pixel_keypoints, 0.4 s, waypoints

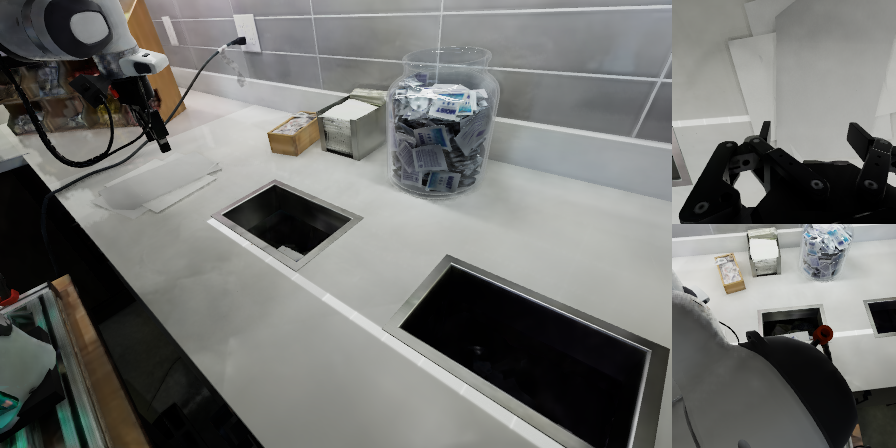R -430 -191 803, 7 74 67, -69 -44 57, 84. Camera 404, -11 -79 -61

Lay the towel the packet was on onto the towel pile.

R303306476335394475316372480
